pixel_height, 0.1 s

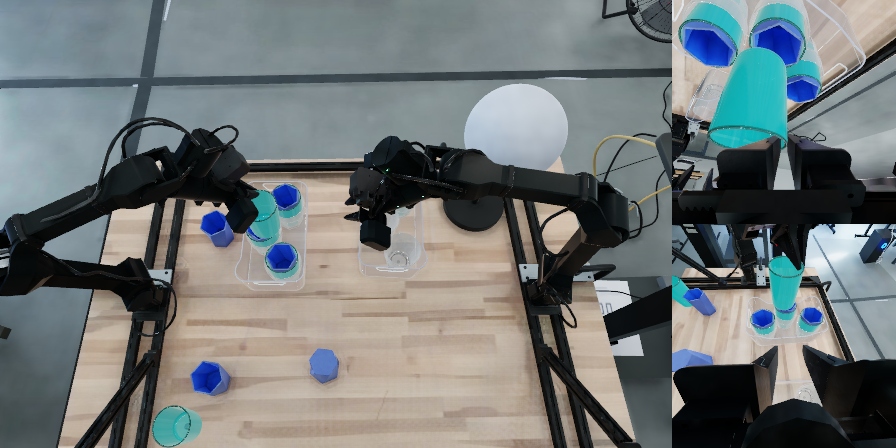R 23 758 395, -70 71 8, 7 -4 100, 27. L -177 775 444, 58 75 31, -52 5 85, 5. Camera 1018, -1 90 43, 100 1 0

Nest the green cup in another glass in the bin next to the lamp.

R341216270501484500501 L266202245500507500495
